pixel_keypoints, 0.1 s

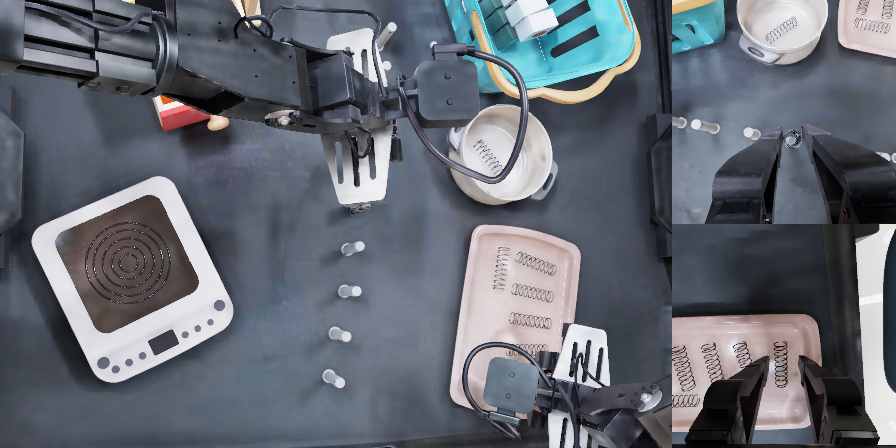R 232 192 748, -22 10 97, -21 97 -15, 28. L 56 -84 640, 44 5 89, 7 99 -9, 13. Camera 715, 22 -10 -97

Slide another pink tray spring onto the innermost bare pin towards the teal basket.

R758766505699706505692772505 L500345507551395508550366506
